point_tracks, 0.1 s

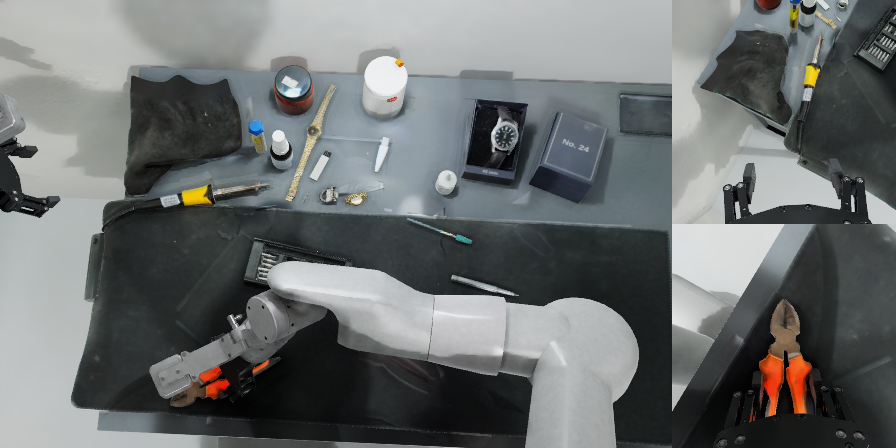R -168 218 1171, -44 46 77, -50 -84 22, 44. L -391 -62 1058, 51 -5 86, 47 86 -23, 70. Camera 1208, 0 -26 -97
0: (249.3, 346.4, 1.079)
1: (230.2, 395.1, 1.164)
2: (209.3, 356.0, 1.178)
10: (-48.1, 176.8, 0.955)
11: (49.6, 206.1, 1.048)
12: (23.0, 147.8, 1.069)

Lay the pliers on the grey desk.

0: (248.5, 345.5, 1.068)
1: (227.8, 391.9, 1.154)
2: (209.6, 358.0, 1.166)
10: (-48.0, 176.8, 0.955)
11: (49.7, 206.2, 1.048)
12: (23.1, 147.6, 1.069)
